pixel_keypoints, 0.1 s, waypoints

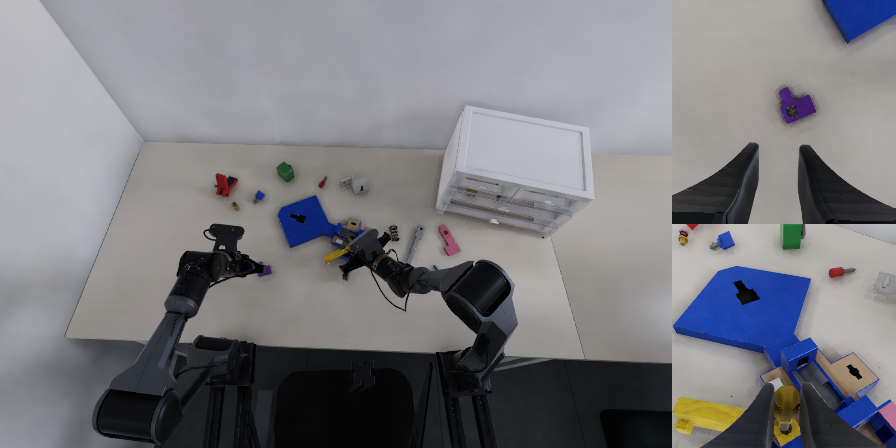R 43 51 985, -53 -37 76, 79 -55 28, 13. L -243 100 884, 6 9 99, 99 13 -7, 21. Camera 992, -1 -46 -89

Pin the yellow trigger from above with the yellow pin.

R541555503512530506517525502 L387559501412559501400557501
